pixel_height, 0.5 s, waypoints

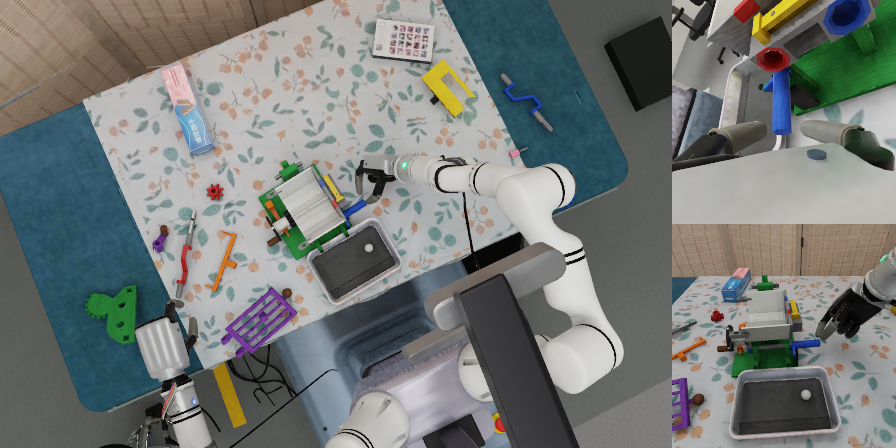R 66 1308 204, -45 51 -74, -40 62 67, 26, tips -11 72 130, -10 122 136, -17 87 82, -34 86 77, -53 91 74. L -300 1201 -51, 22 79 57, -46 -43 78, 29, tips -5 69 134, -4 122 141, 7 85 85, 25 87 81, 44 93 78. Camera 1385, 0 99 11, 100 0 0

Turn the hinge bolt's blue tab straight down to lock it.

R359206065500500500507t500501500i500499500m500500500 L187313184500500500506t500500500i500500500m500500500l500500500
